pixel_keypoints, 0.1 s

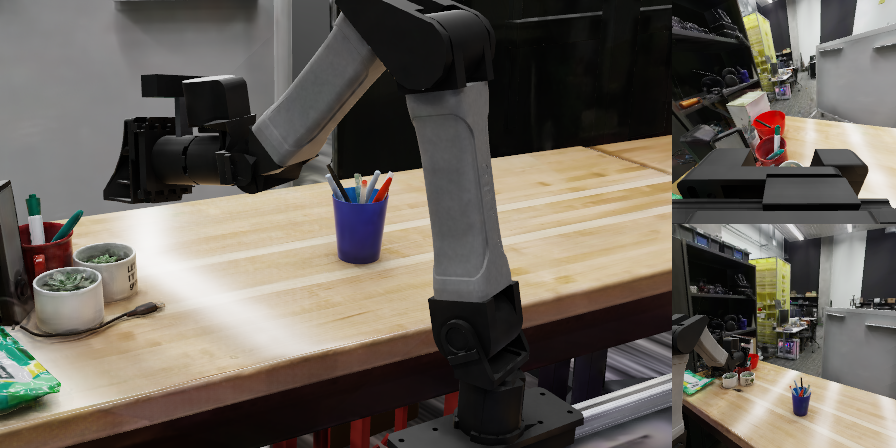R -271 -37 1110, -82 -5 57, 57 -10 81, 24. Camera 490, 2 -94 -34

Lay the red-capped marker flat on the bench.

R382456502297445500326443503
